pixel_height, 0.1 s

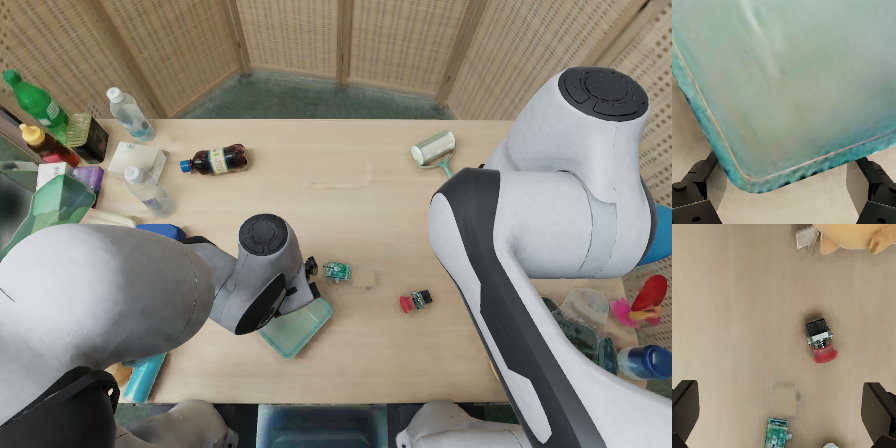R 218 585 215, 1 100 0, -2 0 -100, 85. L -101 853 187, 0 100 -1, -90 0 -44, 63. Camera 884, 0 93 36, 100 0 0

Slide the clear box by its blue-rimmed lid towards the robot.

L289285029500500500499
